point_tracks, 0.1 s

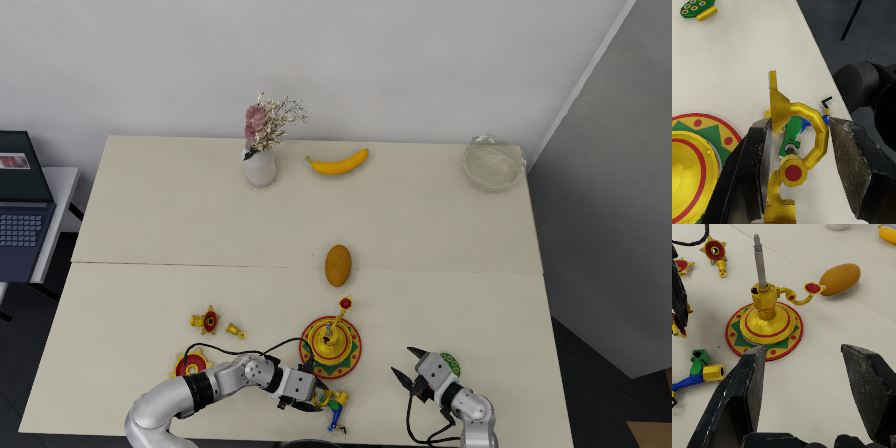R 134 270 928, -66 -35 66, 67 -67 32, 45. L -31 354 954, 78 47 41, -30 86 -41, 34. Camera 1107, -2 -46 -89
0: (454.3, 396.8, 0.848)
1: (393.5, 373.4, 0.918)
2: (414.1, 348.5, 0.939)
10: (271.3, 378.5, 0.904)
11: (316.4, 411.9, 0.943)
12: (324.8, 385.1, 0.965)

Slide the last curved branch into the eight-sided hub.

0: (454.3, 396.7, 0.848)
1: (393.4, 373.5, 0.917)
2: (414.1, 348.4, 0.939)
10: (268.7, 382.1, 0.898)
11: (318.2, 405.6, 0.943)
12: (322.1, 395.8, 0.947)
